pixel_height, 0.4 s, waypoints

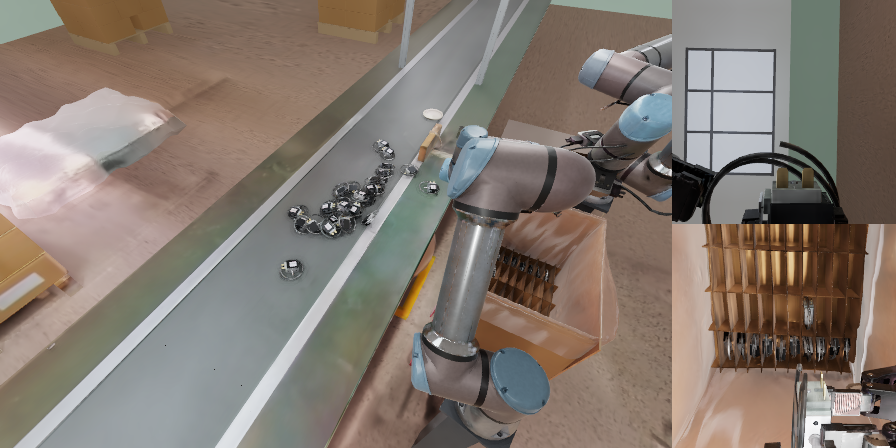R 623 598 628, 19 93 32, -86 0 51, 23. L 609 666 656, 86 0 -51, 0 100 0, 39. Camera 958, -1 75 66, 100 2 0

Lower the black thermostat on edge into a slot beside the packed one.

R572194354500500500501 L552203293500500500461
